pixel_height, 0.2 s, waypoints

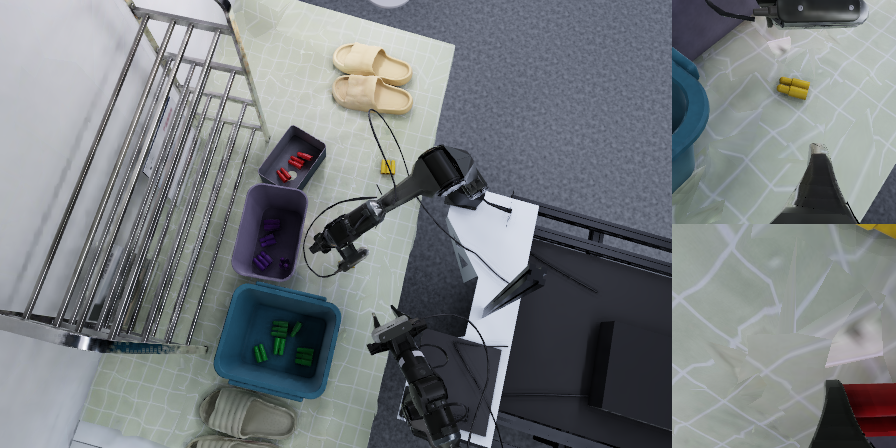R -16 1242 291, -17 97 17, -82 -4 -58, 42. L 117 1131 79, -32 58 75, 90 -5 42, 43. Camera 1309, 0 97 26, 100 0 0

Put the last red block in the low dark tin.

R330239077499498501458 L385314178500500500499
